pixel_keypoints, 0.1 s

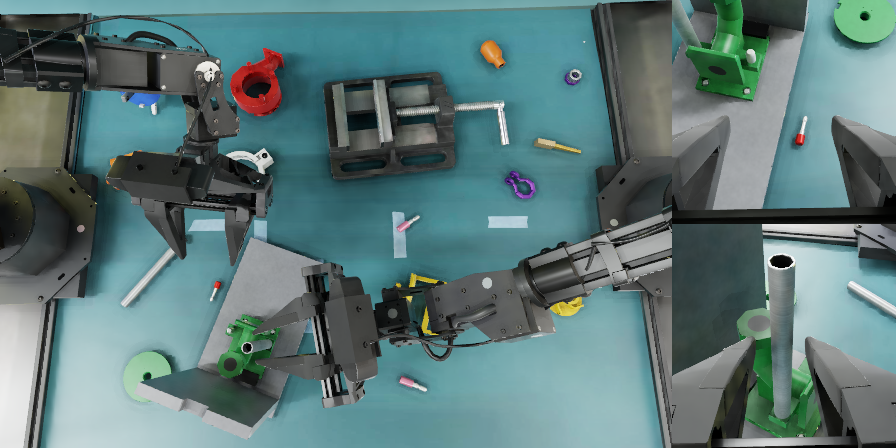R -83 141 526, -94 23 24, -18 -96 22, 27. L -156 36 551, -9 89 45, -99 -12 4, 57. Camera 673, -2 -23 -97

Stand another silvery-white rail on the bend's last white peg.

R529654498433715496426647498 L369403500340538500406550500
